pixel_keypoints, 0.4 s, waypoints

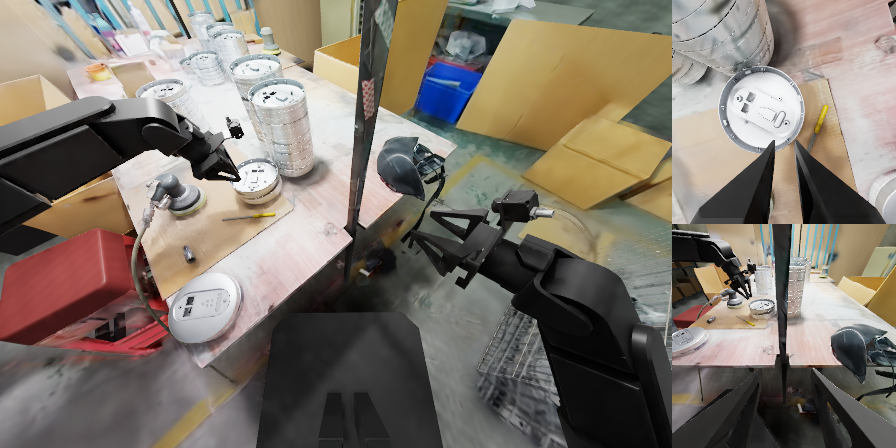R 154 3 316, -63 -45 63, 74 -58 33, 54. L -258 -125 480, 30 28 91, 45 80 -39, 22. Base. Camera 461, -1 -51 -86

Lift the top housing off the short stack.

R679566500577524497604483503 L355351619402404597394391597 B500500500
